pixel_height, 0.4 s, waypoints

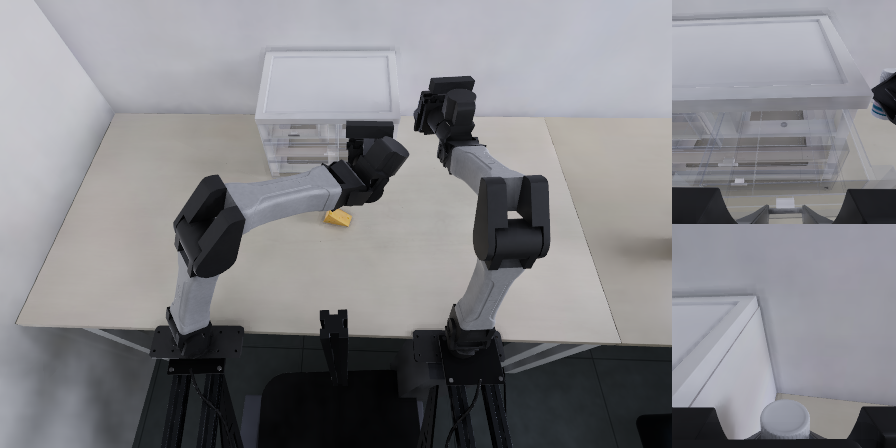R 206 703 710, -19 26 95, 98 10 17, 34. L 49 696 548, 1 41 91, 100 2 -3, 26. Camera 876, -2 87 48, 100 2 0

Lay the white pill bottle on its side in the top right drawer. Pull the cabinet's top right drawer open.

R421111226470501506466 L363183182498501500474
